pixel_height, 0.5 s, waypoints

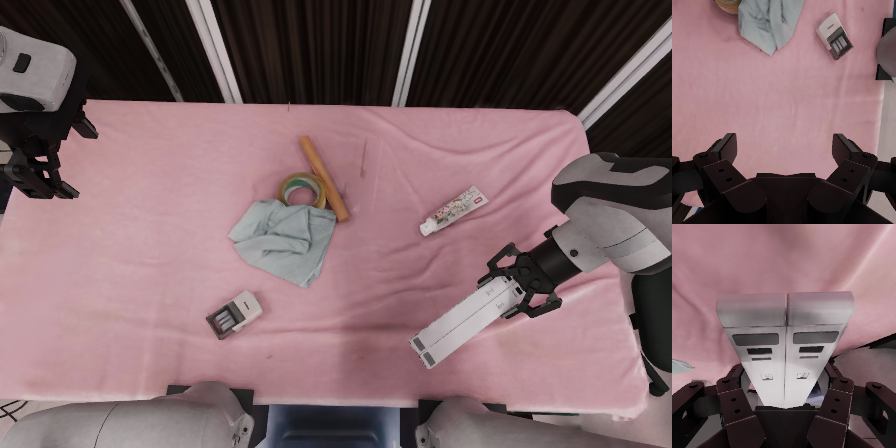R 311 753 138, -59 72 -37, 56 4 -83, 58. L -345 472 269, -1 100 -1, -6 -1 -100, 85. Camera 859, 1 93 36, 100 -1 0

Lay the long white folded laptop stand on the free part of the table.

R504302055496498498460 L080163388500500500500
